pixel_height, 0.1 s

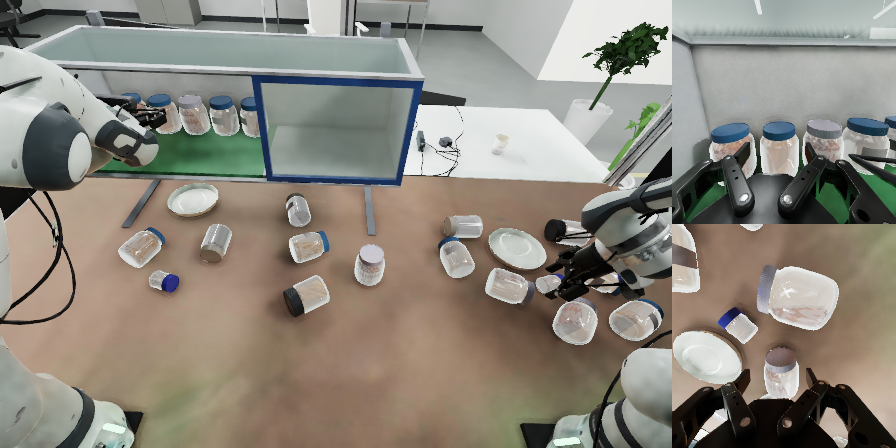R 604 710 501, -29 94 17, -42 3 -91, 88. L -574 472 968, 9 9 99, 100 1 -9, 87. Camera 822, 2 71 71, 100 -3 0

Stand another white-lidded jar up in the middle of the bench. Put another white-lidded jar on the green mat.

R548283112 L157117351499509499501
